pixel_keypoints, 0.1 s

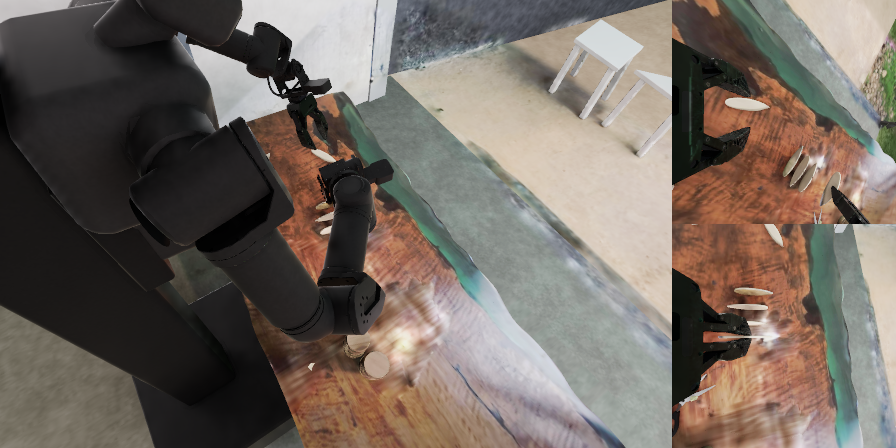R 40 -1 1064, 13 44 89, 38 81 -45, 4. L -54 -262 1259, 37 74 57, -50 67 -54, 60. Camera 960, 0 -56 -83

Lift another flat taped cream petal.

R510471504513500501516506504 L469333506477391510489373504
